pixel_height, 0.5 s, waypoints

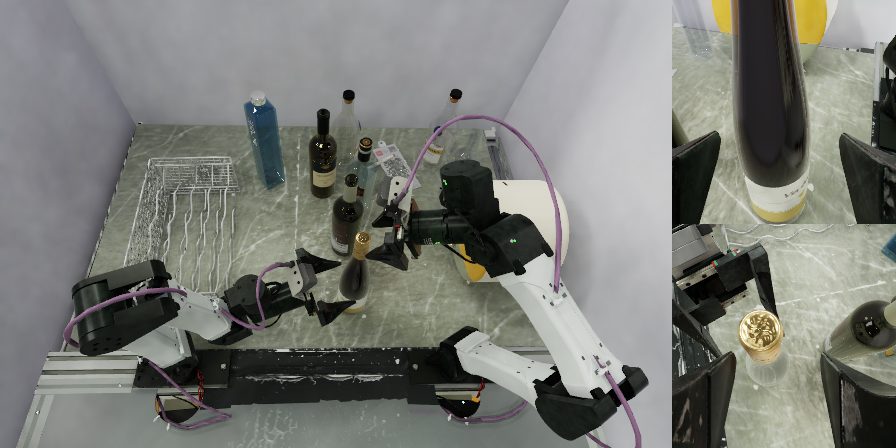R 91 624 353, -87 44 20, 19 -7 98, 59. L 42 770 331, 93 -11 34, 35 1 -94, 86. Camera 931, 3 85 52, 100 -4 0

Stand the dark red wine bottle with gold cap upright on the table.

R407246339496495497501 L328285157492500520501
